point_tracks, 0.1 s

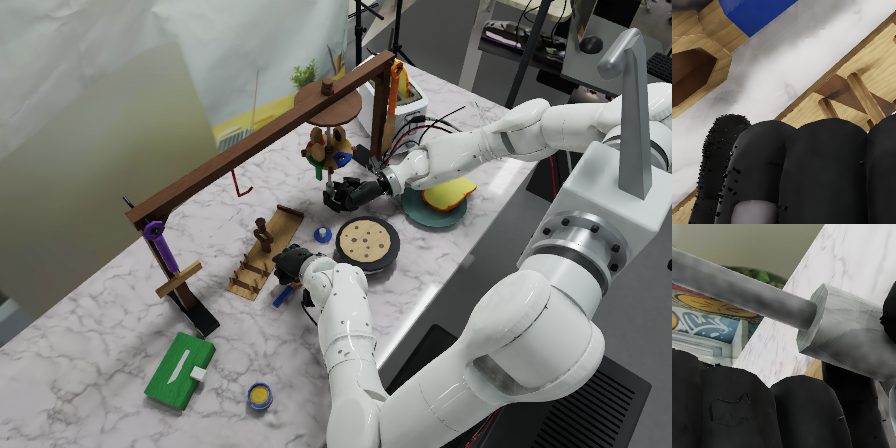R -18 -90 1308, -75 -7 66, 57 -58 59, 19, tips 23 -138 206, 32 -151 190, 12 -122 113, 25 -126 115, 25 -115 98. L -94 127 1177, 11 47 88, -81 -47 35, 44, tips -23 139 194, -12 188 199, -8 130 109, -4 126 98, 9 126 85. Camera 1052, 0 -59 -81
0: (364.2, 192.2, 1.229)
1: (325.2, 194.7, 1.297)
2: (333.5, 186.9, 1.320)
3: (0.023, -0.138, 0.206)
4: (0.032, -0.151, 0.190)
5: (0.012, -0.122, 0.113)
6: (0.025, -0.126, 0.115)
7: (0.025, -0.115, 0.098)
10: (288.1, 255.5, 1.072)
11: (287.6, 269.2, 1.188)
12: (308.0, 282.5, 1.166)
13: (-0.023, 0.139, 0.194)
14: (-0.012, 0.188, 0.199)
15: (-0.008, 0.130, 0.109)
16: (-0.004, 0.126, 0.098)
17: (0.009, 0.126, 0.085)

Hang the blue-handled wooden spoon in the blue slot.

0: (364.2, 192.2, 1.230)
1: (327.3, 192.8, 1.302)
2: (331.5, 188.8, 1.314)
3: (0.022, -0.138, 0.206)
10: (288.6, 257.6, 1.078)
11: (288.6, 271.4, 1.193)
12: (307.6, 283.8, 1.172)
13: (-0.023, 0.140, 0.194)
14: (-0.012, 0.187, 0.199)
